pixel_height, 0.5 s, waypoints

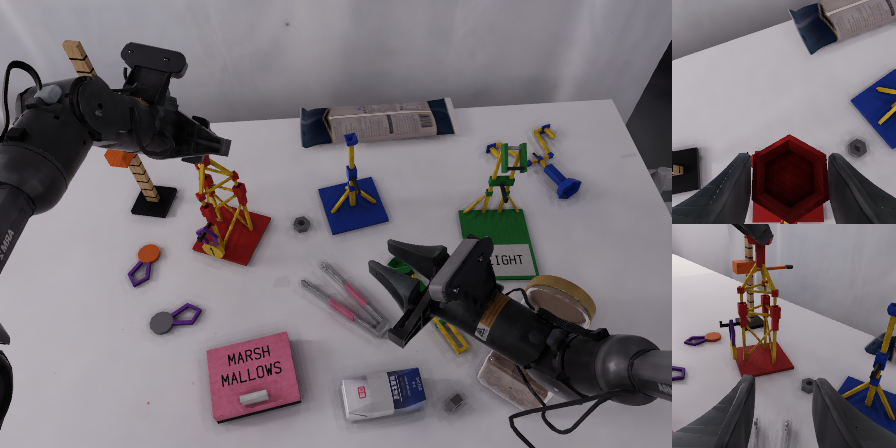R 39 536 325, -76 13 63, 64 1 77, 31. L -201 481 479, 22 77 60, 94 1 -34, 38. Camera 707, -3 82 58, 100 4 0

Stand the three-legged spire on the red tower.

R388259171500500500501 L197141220500500499497
